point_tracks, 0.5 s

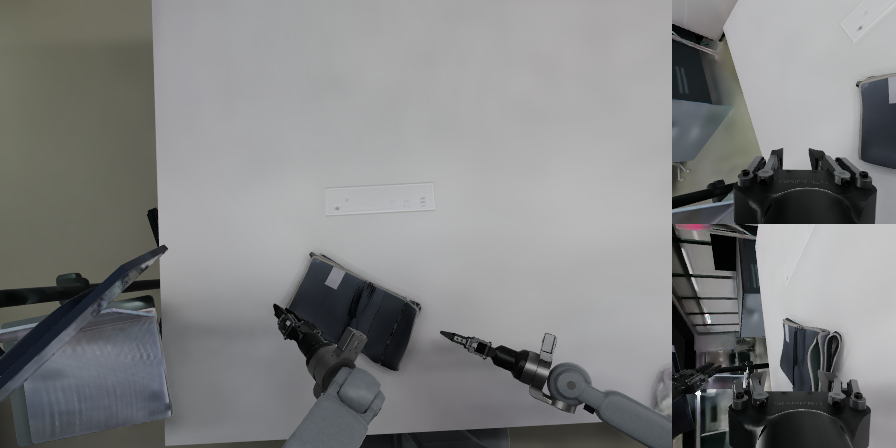R 261 261 1354, -89 -33 32, 27 20 94, 65. L -117 185 1235, -50 -41 76, 67 37 64, 33. Camera 1484, 0 -8 -100
0: (494.2, 353.3, 1.315)
1: (443.5, 332.8, 1.313)
2: (446.6, 333.5, 1.394)
10: (307.7, 340.1, 1.144)
11: (290.9, 312.2, 1.252)
12: (273.3, 305.4, 1.218)

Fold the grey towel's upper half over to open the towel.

0: (493.6, 353.9, 1.308)
1: (442.8, 333.7, 1.305)
2: (445.3, 334.2, 1.385)
10: (307.7, 340.1, 1.144)
11: (291.1, 312.2, 1.253)
12: (273.1, 305.4, 1.218)
